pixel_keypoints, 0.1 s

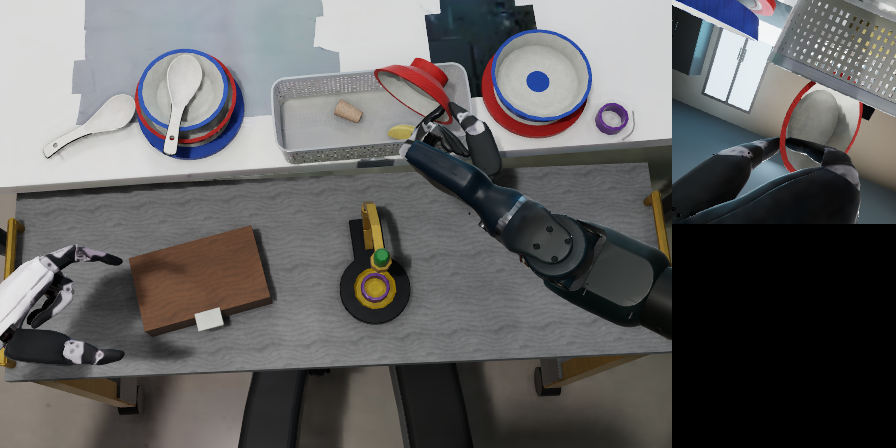R 128 -139 963, 7 -94 34, -92 7 38, 3, tips -3 101 165, -3 132 174, -13 98 123, -34 102 116, -48 104 110. L -234 87 828, 88 29 39, 20 -95 25, 77, tips 0 101 136, 1 204 131, 10 127 91, 27 127 89, 49 130 87. Camera 1004, 0 -28 -96

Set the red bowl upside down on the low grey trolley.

R616453462624306470608309468t500500500i500500500 L172560507309528494287670511
